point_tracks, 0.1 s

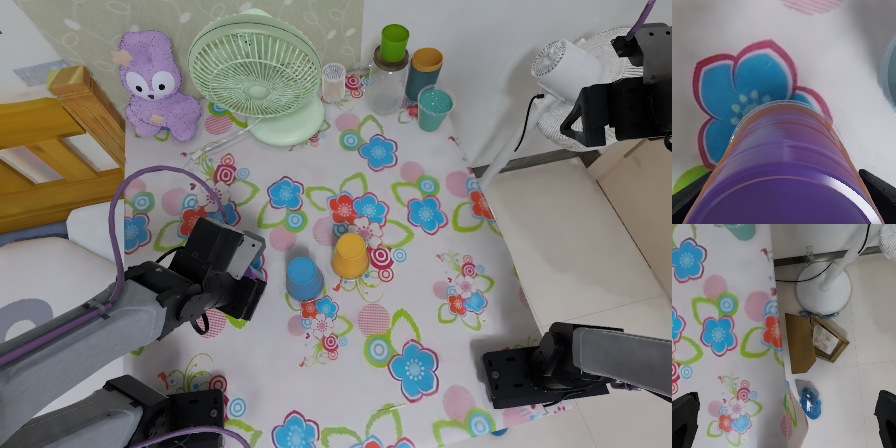R 347 -129 500, -9 -2 100, 99 -11 9, 89. L -171 109 691, 13 11 99, 91 39 -16, 68. Camera 715, 0 -42 -91
0: (697.8, 96.2, 0.381)
1: (563.5, 128.0, 0.495)
2: (641.8, 120.9, 0.505)
10: (210.3, 288.6, 0.573)
11: (261.9, 294.9, 0.684)
12: (219.8, 274.6, 0.699)

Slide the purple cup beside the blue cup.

0: (697.5, 96.1, 0.381)
1: (563.4, 128.0, 0.496)
2: (641.5, 121.0, 0.505)
10: (210.0, 290.0, 0.573)
11: (260.9, 296.6, 0.684)
12: (220.3, 276.8, 0.698)
